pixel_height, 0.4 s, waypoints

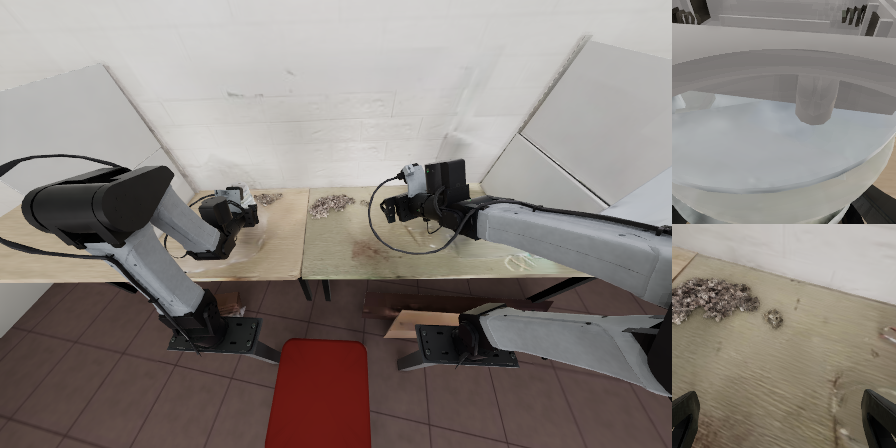R 171 419 418, -29 60 74, 93 0 37, 98. L -331 507 488, -8 37 93, 100 1 8, 66. Camera 569, -2 78 63, 100 2 0

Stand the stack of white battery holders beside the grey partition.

R398202150500500500501 L196213065499454499485
